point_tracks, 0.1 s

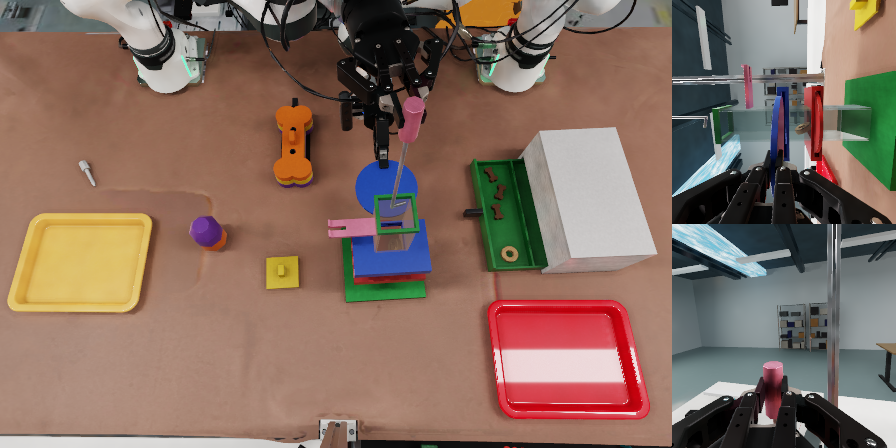R 85 -128 477, 25 91 -33, -97 24 -5, 22. L 110 -137 947, 5 94 -35, 4 35 94, 8. Camera 1039, -2 -35 -93
0: (380.1, 35.1, 0.517)
1: (426.7, 109.3, 0.478)
2: (391.8, 117.7, 0.476)
10: (379.3, 120.4, 0.989)
11: (383.2, 167.4, 0.960)
12: (384.0, 161.5, 0.934)

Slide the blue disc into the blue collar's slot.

0: (380.1, 35.1, 0.517)
1: (417.7, 111.5, 0.477)
2: (400.8, 115.6, 0.476)
10: (378.5, 122.6, 0.992)
11: (383.2, 168.6, 0.958)
12: (383.8, 164.3, 0.939)
